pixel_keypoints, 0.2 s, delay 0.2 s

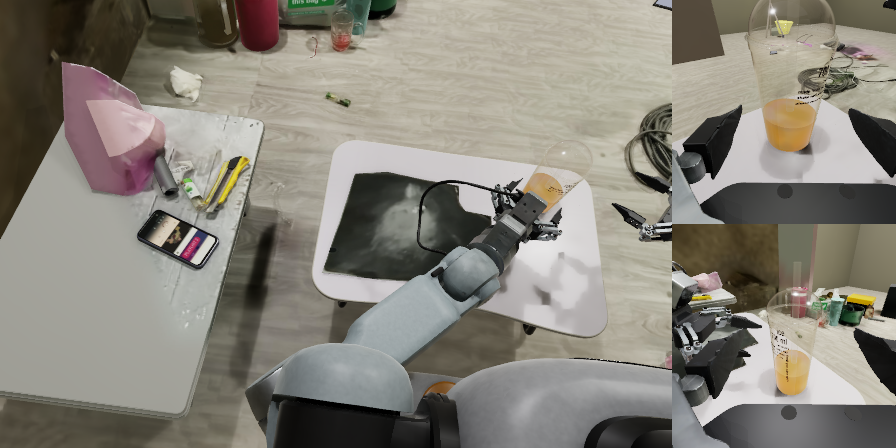R 543 -67 909, -74 -59 33, 68 -64 37, 92. L 414 -61 980, 65 -51 57, 73 63 -27, 91. Camera 923, 5 -46 -88

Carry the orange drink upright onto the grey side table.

R848503500773475500800420500 L677502507727485506679432509
